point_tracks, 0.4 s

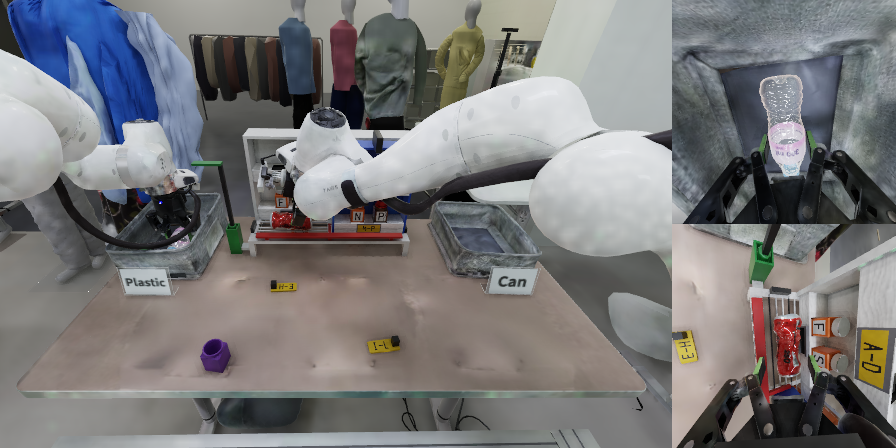R -114 -33 823, -29 48 83, -3 -87 50, 72. L -464 46 874, -2 83 55, 100 0 3, 61. Camera 561, 2 -83 -55
0: (304.0, 187.6, 0.724)
1: (294.9, 226.7, 0.800)
2: (296.3, 199.1, 0.846)
10: (169.7, 204.6, 0.808)
11: (195.3, 239.4, 0.876)
12: (167.9, 239.5, 0.873)

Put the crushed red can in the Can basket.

0: (301.8, 191.4, 0.740)
1: (292.8, 229.0, 0.817)
2: (294.3, 201.7, 0.862)
10: (169.5, 204.5, 0.807)
11: (197.9, 239.3, 0.875)
12: (164.8, 239.4, 0.871)
